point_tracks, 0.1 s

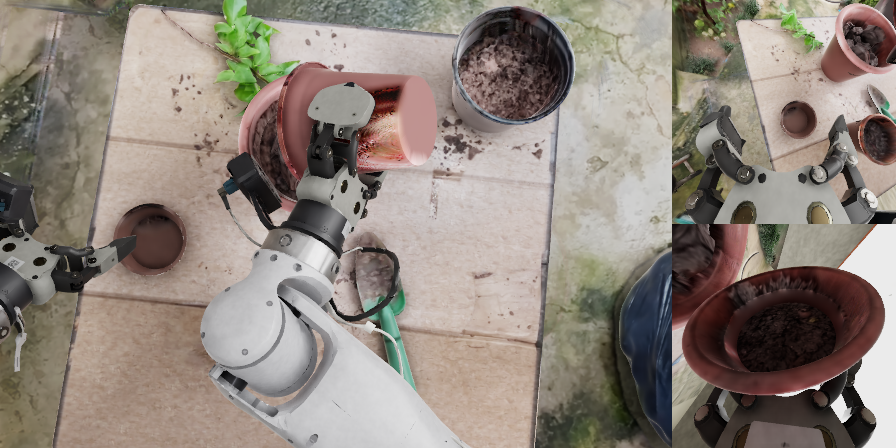R 34 -103 701, 41 -84 35, -34 -49 -80, 109. L -278 -8 778, 42 -60 69, 90 35 -25, 120. Camera 891, 1 -14 -99
0: (319.9, 222.1, 0.659)
1: (387.5, 157.6, 0.753)
2: (348.8, 78.6, 0.649)
10: (6.4, 287.9, 0.696)
11: (138.9, 239.1, 0.760)
12: (36.3, 195.7, 0.795)

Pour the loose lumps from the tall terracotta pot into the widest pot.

0: (321.0, 222.8, 0.657)
1: (385.3, 147.2, 0.733)
2: (358.7, 93.1, 0.662)
10: (6.5, 288.1, 0.696)
11: (139.0, 239.1, 0.760)
12: (36.2, 195.7, 0.795)
